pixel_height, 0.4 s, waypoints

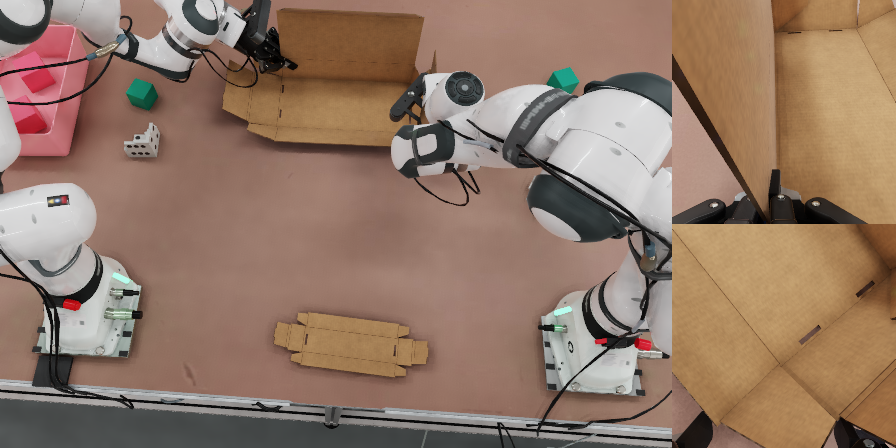R 228 1134 712, -3 95 31, 64 -22 74, 89. L -93 1116 914, 76 65 -5, -9 3 -100, 4. Camera 1166, 1 92 39, 100 -2 0

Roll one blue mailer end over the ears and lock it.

R425137035499504501500 L294069045499502499496
